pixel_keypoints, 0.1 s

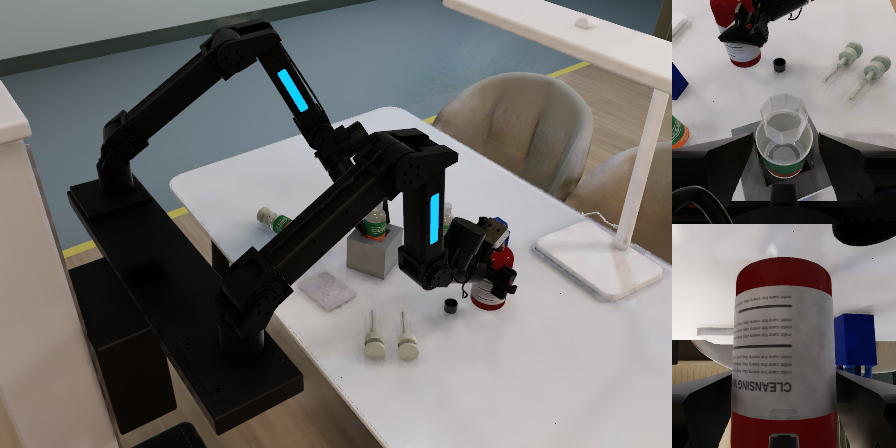R 318 89 1263, 69 6 72, -62 -45 64, 63. L 83 0 1338, 52 84 -13, -75 38 -54, 57. Camera 871, 0 -82 -57

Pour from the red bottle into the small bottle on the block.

R622541482669558487641534481 L510428500525512499554488501
